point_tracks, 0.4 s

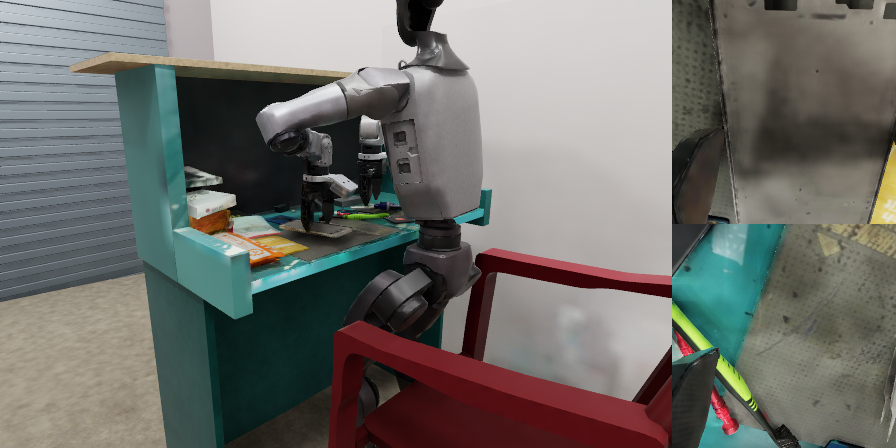R 88 -64 1040, 1 97 25, -37 24 -90, 81. L -40 -1 936, -1 97 25, -52 21 -83, 74. Camera 276, 0 -97 -25
0: (372.0, 149.5, 1.010)
1: (377.1, 194.9, 1.085)
2: (365.1, 202.2, 0.994)
10: (318.1, 170.1, 0.907)
11: (306.0, 228.3, 0.897)
12: (329.4, 219.6, 0.975)

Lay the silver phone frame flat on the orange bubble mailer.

0: (368.1, 151.9, 0.999)
1: (372.5, 197.9, 1.069)
2: (361.6, 204.7, 0.991)
10: (275.5, 159.6, 0.829)
11: (263.3, 221.9, 0.831)
12: (291.6, 215.1, 0.886)
